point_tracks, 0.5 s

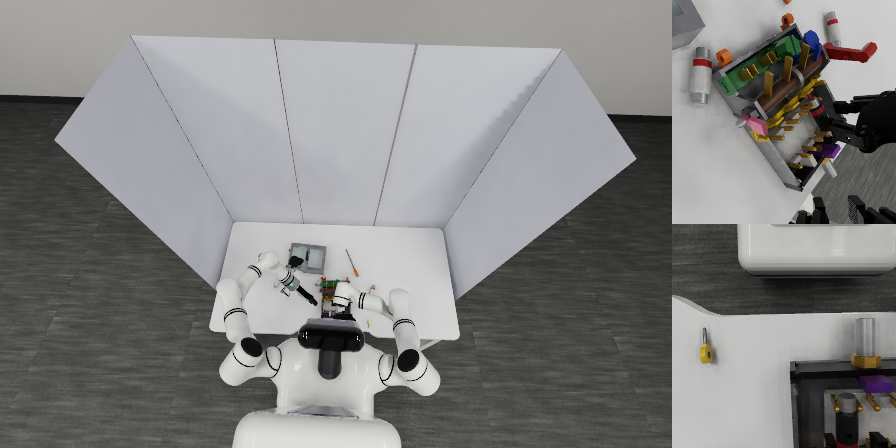R 23 382 1437, 0 34 94, -100 -1 0, 33. L -105 352 1370, 53 66 54, 64 11 -76, 26. Camera 1504, 1 -50 -87
0: (341.1, 302.0, 1.324)
1: (346.3, 304.6, 1.437)
2: (335.2, 304.5, 1.437)
10: (296.9, 287.5, 1.305)
11: (315.7, 303.5, 1.352)
12: (309.8, 300.4, 1.387)

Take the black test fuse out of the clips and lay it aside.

0: (341.0, 303.2, 1.348)
1: (345.9, 305.5, 1.461)
2: (335.4, 305.4, 1.461)
10: (296.8, 287.6, 1.305)
11: (315.6, 303.5, 1.353)
12: (309.9, 300.5, 1.387)
